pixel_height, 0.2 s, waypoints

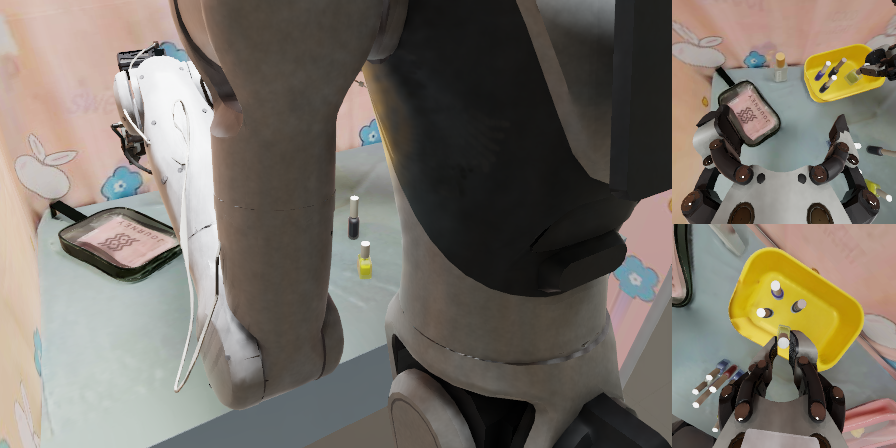R -126 450 956, -47 87 18, 36 0 93, 15. L -265 370 760, -28 59 76, 93 -3 37, 121. Camera 582, 0 57 82, 100 -1 0

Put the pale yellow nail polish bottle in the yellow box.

R270144109500500500485
